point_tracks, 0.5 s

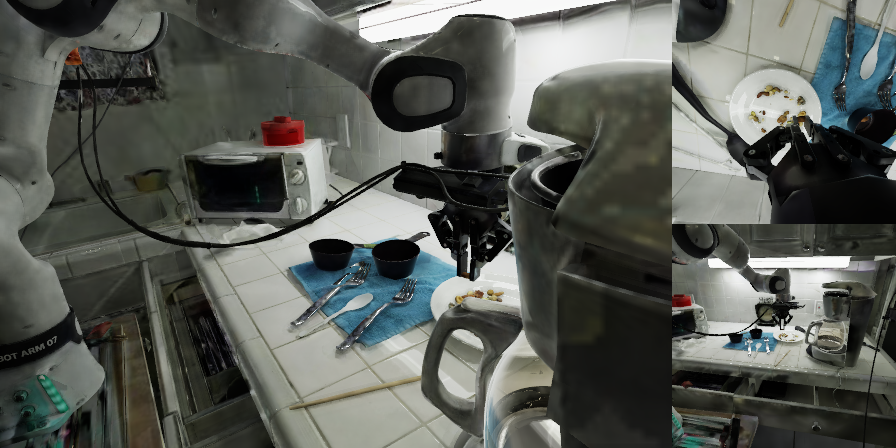R 204 70 599, 10 91 40, -69 -23 69, 18. Camera 374, -7 -93 -36
0: (472.0, 196.3, 0.551)
1: (480.2, 273.5, 0.586)
2: (457.4, 265.8, 0.612)

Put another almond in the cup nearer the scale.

0: (425.0, 184.8, 0.626)
1: (429.7, 253.2, 0.665)
2: (421.1, 249.4, 0.680)
